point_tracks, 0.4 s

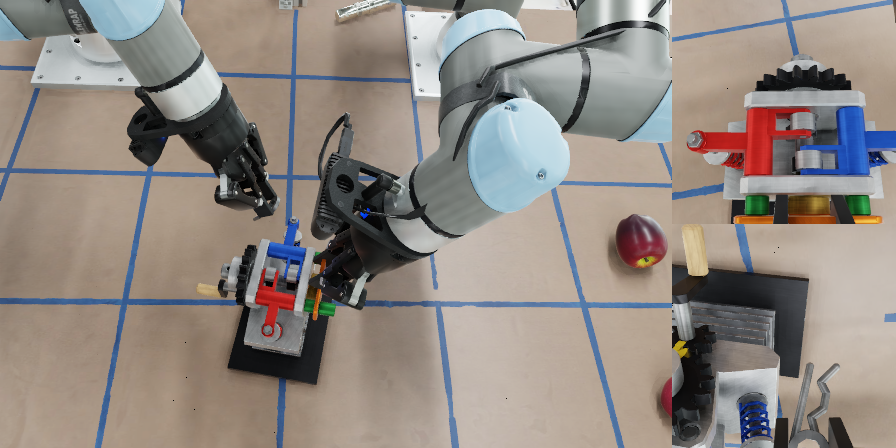R -96 -31 726, 35 61 71, 8 -78 62, 23. L -16 56 644, -52 36 77, 16 -85 51, 25. Camera 799, 6 -50 -87
0: (220.2, 136.8, 0.641)
1: (262.1, 213.5, 0.712)
2: (267.5, 189.5, 0.739)
10: (381.8, 236.6, 0.551)
11: (326.2, 254.6, 0.655)
12: (319.6, 287.8, 0.632)

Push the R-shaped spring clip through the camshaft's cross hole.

0: (105.9, 169.3, 0.581)
1: (198.4, 235.5, 0.613)
2: (206.9, 216.2, 0.635)
10: (381.8, 236.5, 0.551)
11: (325.3, 259.2, 0.652)
12: (320.6, 282.8, 0.636)
